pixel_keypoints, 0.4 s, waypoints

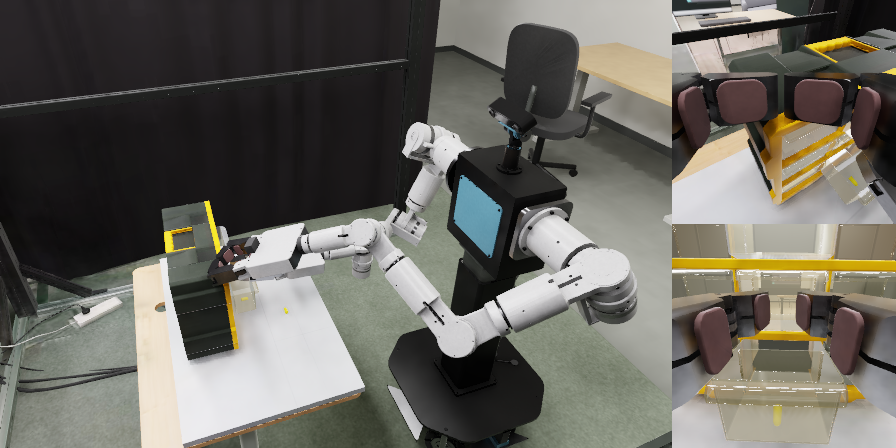R -323 143 1583, -94 15 -31, -34 -51 79, 38. L -344 111 1345, -91 21 36, 20 -54 82, 0. Base. Camera 1174, 0 -83 -56

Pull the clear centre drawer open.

R432561497395578499393564494 L411549500375558500372565500
